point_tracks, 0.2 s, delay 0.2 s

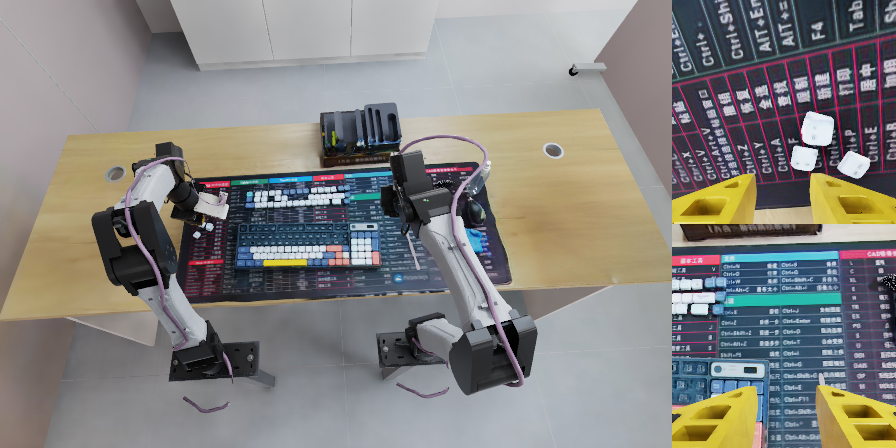R 145 -62 849, -1 -16 99, 100 -6 0, 30. L -369 -29 1004, 7 35 93, -16 93 -34, 26. Camera 936, -1 -45 -89
0: (408.9, 202.9, 0.730)
1: (387.6, 198.2, 0.849)
2: (409.0, 196.9, 0.849)
10: (182.1, 194.9, 0.892)
11: (199.7, 221.2, 0.996)
12: (204.4, 206.1, 1.011)

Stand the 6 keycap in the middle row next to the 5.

0: (408.9, 202.9, 0.730)
1: (387.5, 198.2, 0.849)
2: (409.0, 196.9, 0.849)
10: (184.2, 198.3, 0.897)
11: (201.5, 226.2, 0.998)
12: (206.6, 211.6, 1.015)
